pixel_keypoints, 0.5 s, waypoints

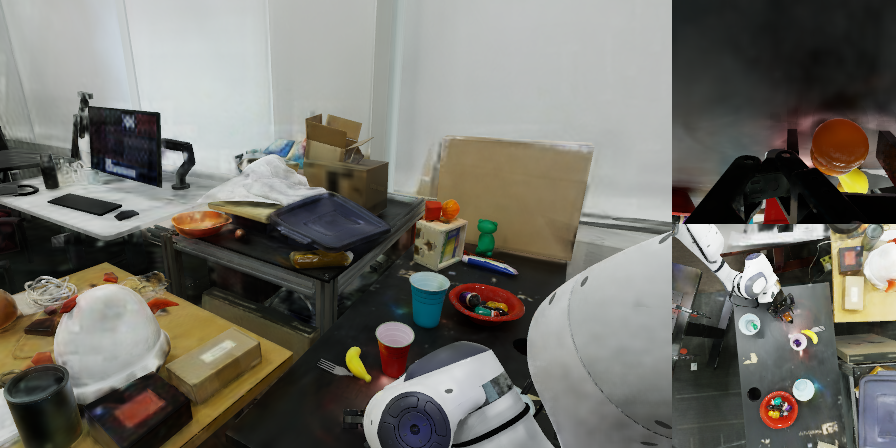R 82 343 706, 2 41 91, -100 -2 3, 58. Camera 588, 1 -94 -35

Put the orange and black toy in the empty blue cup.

R554794500557790501536790499
